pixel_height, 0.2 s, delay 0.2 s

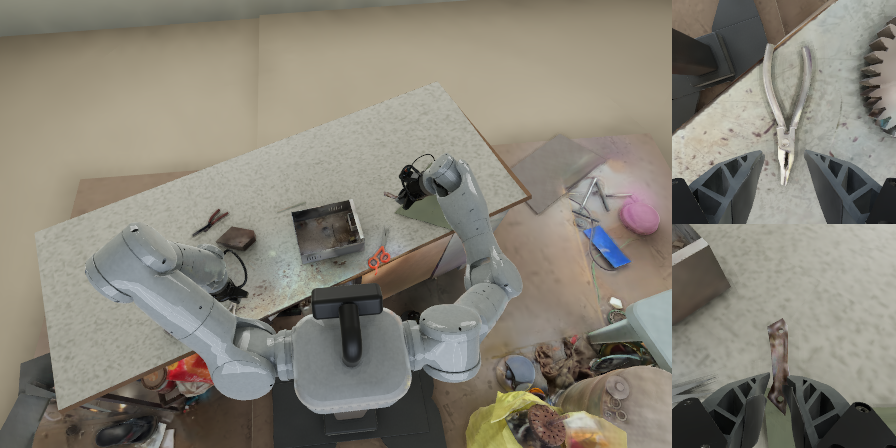R 186 1160 706, -45 86 24, 49 1 87, 17. L -343 1175 369, 0 100 -1, -98 0 21, 31. Camera 1235, -2 88 47, 100 2 0

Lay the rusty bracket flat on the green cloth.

R437204029500526496483 L231300059500500500501
